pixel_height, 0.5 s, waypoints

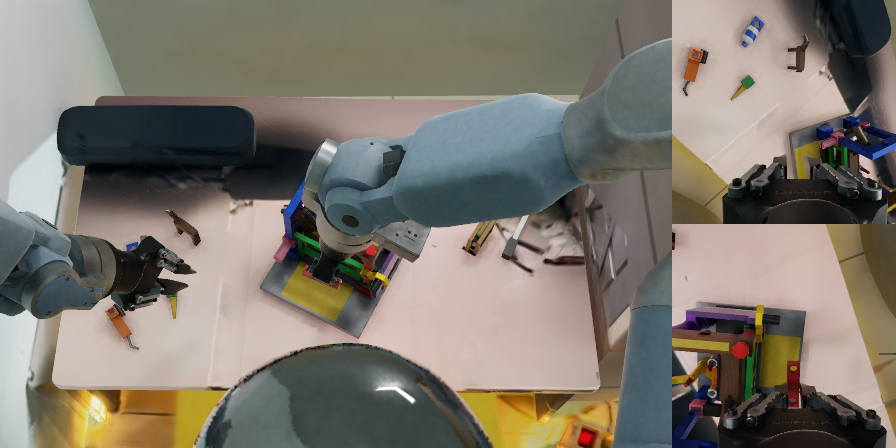R -18 1080 443, -17 98 6, -40 -1 -92, 14. L -196 1041 423, 41 86 30, 52 -48 71, 21. Camera 1215, 0 90 43, 100 0 0

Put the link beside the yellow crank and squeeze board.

R344228131501567499486 L187277174500500500501
